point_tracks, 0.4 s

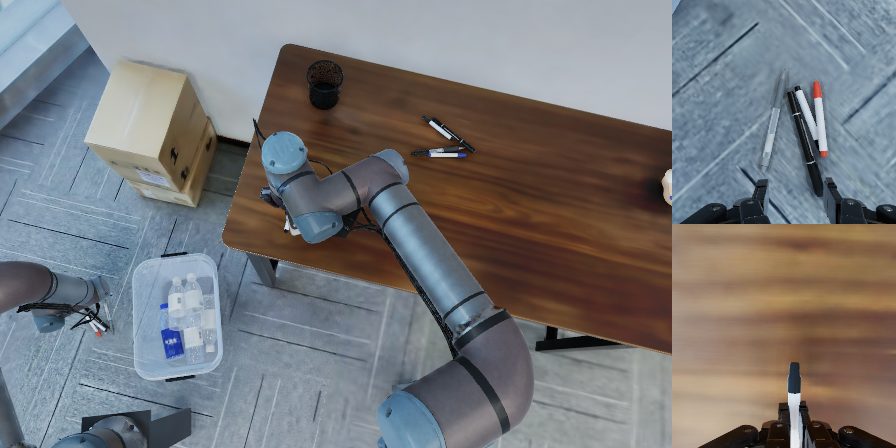R -105 -32 1106, -5 30 95, 97 22 -2, 9. L -910 279 1697, 0 36 93, -83 53 -20, 47. Camera 1854, 5 -29 -96
0: (289.0, 191.3, 0.992)
1: (285.2, 208.7, 1.106)
2: (297.3, 211.5, 1.106)
10: (64.4, 294.2, 1.585)
11: (73.7, 307.0, 1.690)
12: (91.2, 296.5, 1.704)

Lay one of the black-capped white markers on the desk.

0: (291.0, 195.4, 1.038)
1: (289.0, 212.1, 1.153)
2: (297.1, 214.0, 1.152)
10: (61.5, 297.3, 1.660)
11: (77.7, 311.2, 1.761)
12: (86.9, 301.8, 1.773)
